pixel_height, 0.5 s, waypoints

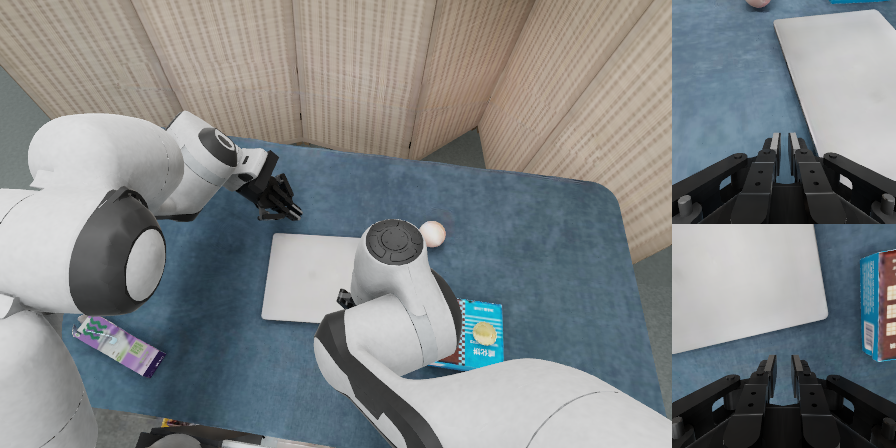R 64 762 171, -2 100 -5, 96 0 -30, 15. L -101 845 440, 66 72 -22, -28 -3 -96, 9. Camera 897, 0 90 44, 100 0 0

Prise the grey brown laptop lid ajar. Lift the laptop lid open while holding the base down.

R321322114494480501488 L280217052500477490494
